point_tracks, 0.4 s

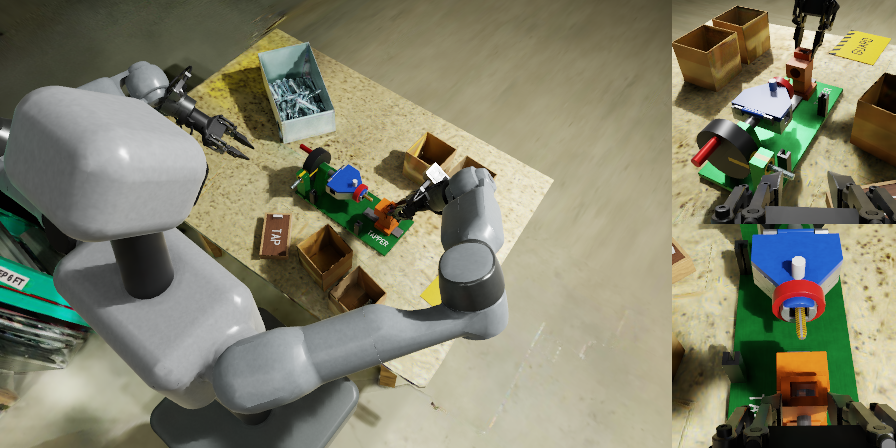R 158 -40 1235, -45 12 89, 64 -65 41, 36. L -233 -191 1189, 78 47 41, -24 83 -51, 39. Camera 1143, 0 -52 -85
0: (420.0, 202.3, 1.129)
1: (387.2, 216.1, 1.224)
2: (399.2, 203.1, 1.247)
10: (207.3, 126.6, 1.140)
11: (244.2, 160.4, 1.174)
12: (251.7, 143.8, 1.203)

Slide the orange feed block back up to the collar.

0: (405.2, 192.6, 1.143)
1: (377.8, 202.6, 1.246)
2: (382.1, 198.0, 1.254)
10: (207.3, 126.6, 1.140)
11: (244.2, 160.5, 1.173)
12: (251.7, 143.7, 1.204)
